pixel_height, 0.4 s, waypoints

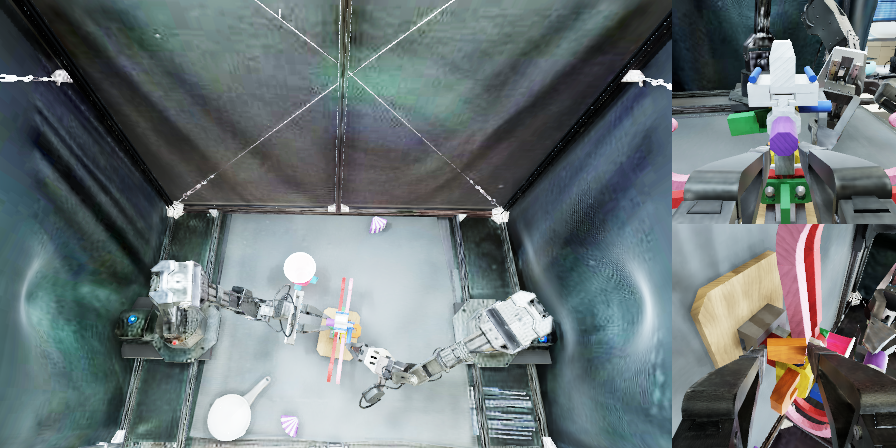R 62 1160 164, -75 55 38, -55 -83 10, 29. L -9 1107 220, 99 2 -16, -16 0 -99, 19. Camera 1240, 1 90 44, 100 -1 0

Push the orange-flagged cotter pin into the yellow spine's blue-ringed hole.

R352345080500500500471 L327323134500501501489
